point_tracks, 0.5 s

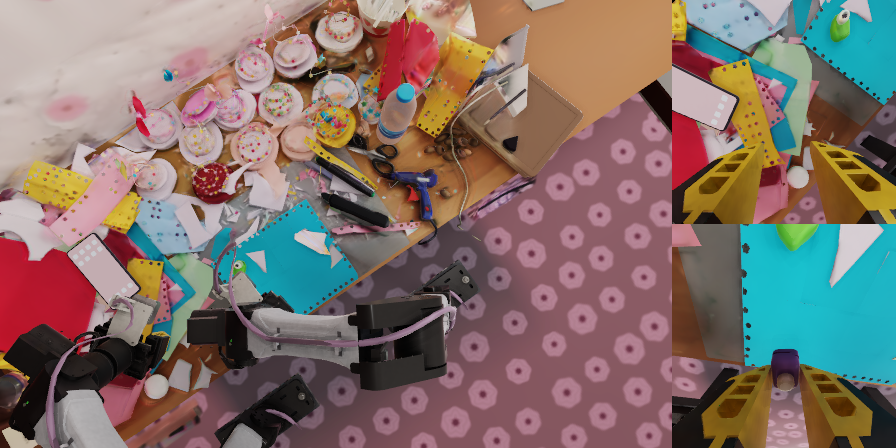R -135 185 828, -2 12 99, 70 -70 9, 25. L -356 205 762, 9 -14 99, 94 33 -4, 47. Camera 899, 0 -10 -99
0: (259.8, 321.2, 0.709)
1: (262.0, 322.1, 0.826)
2: (277.8, 306.2, 0.830)
10: (105.4, 362.8, 0.644)
11: (163.5, 338.7, 0.760)
12: (130.8, 326.4, 0.763)

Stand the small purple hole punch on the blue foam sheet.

0: (257.0, 323.8, 0.733)
1: (265.5, 319.5, 0.851)
2: (272.2, 312.5, 0.853)
10: (105.5, 362.9, 0.644)
11: (163.8, 338.8, 0.760)
12: (130.9, 326.4, 0.763)
